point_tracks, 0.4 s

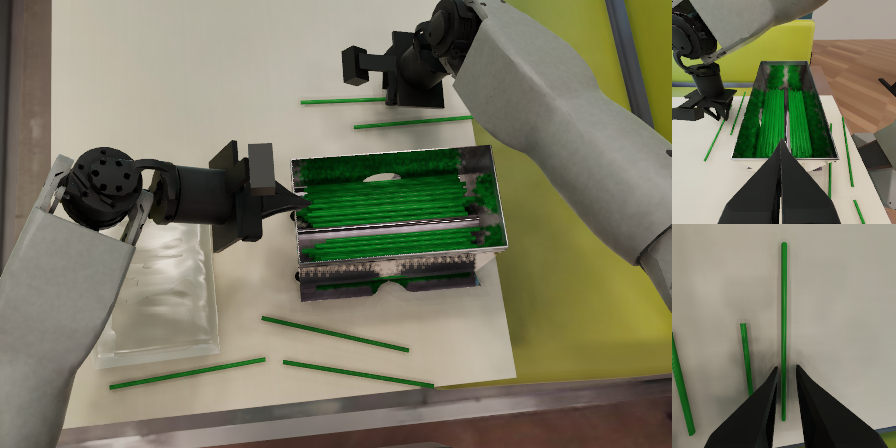R 80 -188 920, -32 16 93, -7 -99 15, 21. L -41 -22 704, 85 6 52, 9 96 -25, 0. Camera 844, 5 -27 -96
0: (430.0, 60.1, 0.808)
1: (392.7, 107.3, 0.917)
2: (390.4, 80.1, 0.923)
10: (194.0, 195.4, 0.641)
11: (299.8, 212.6, 0.702)
12: (298.3, 195.3, 0.707)

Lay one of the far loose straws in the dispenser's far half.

0: (429.8, 60.2, 0.809)
1: (392.0, 99.7, 0.919)
2: (390.9, 86.4, 0.922)
10: (196.4, 198.4, 0.648)
11: (300.1, 215.1, 0.710)
12: (298.4, 198.1, 0.716)
